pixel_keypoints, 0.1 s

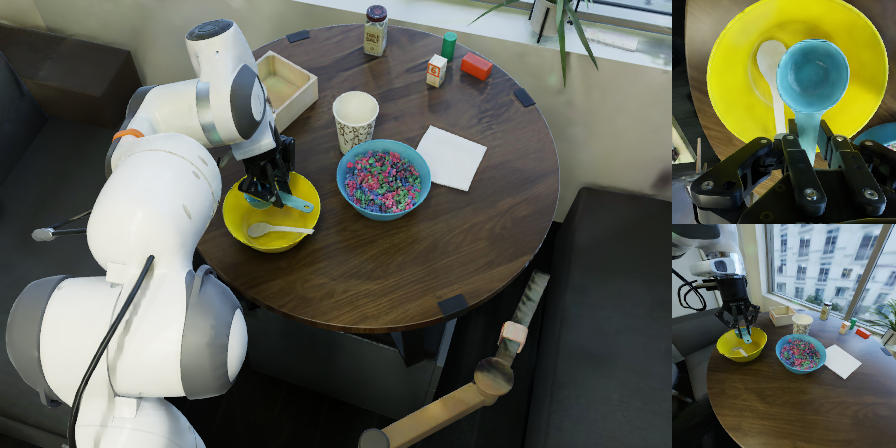R -96 -49 1196, 23 64 73, 52 -71 47, 23. Camera 1074, 0 -55 -83

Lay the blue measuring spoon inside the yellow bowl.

R427390527446470527452458518
